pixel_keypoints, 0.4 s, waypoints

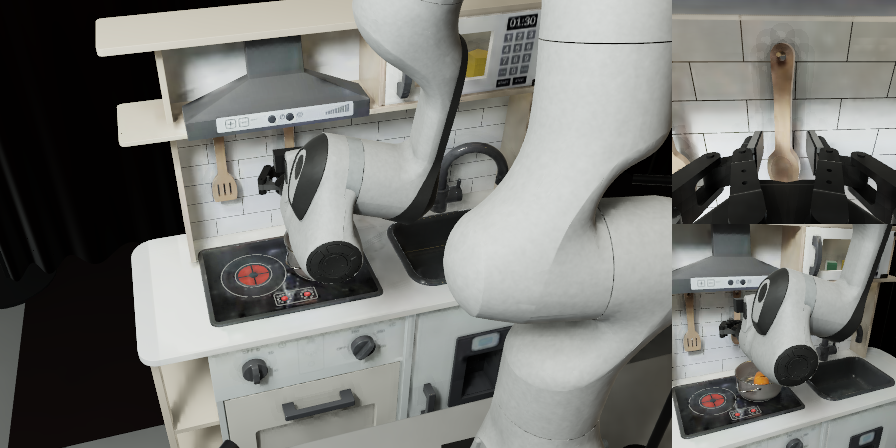R -69 -101 1107, -20 -45 87, 98 -13 16, 38. Camera 738, -1 -80 -60

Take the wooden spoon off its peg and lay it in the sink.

R468445517438405515476399516
